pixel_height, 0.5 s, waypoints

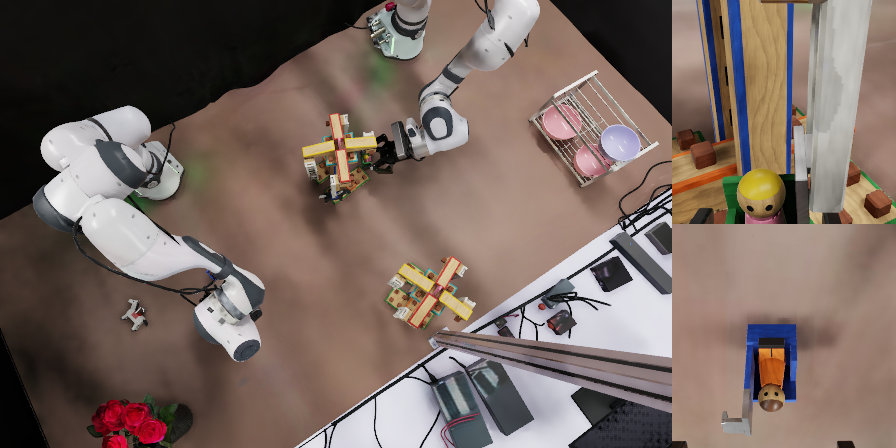R -384 1220 95, -48 70 53, -74 0 -67, 68. L 94 1259 518, -90 42 -11, -13 -1 99, 52. Camera 1329, 0 97 23, 100 0 0

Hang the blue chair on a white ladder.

R218282075501502500501 L364161070500500500499
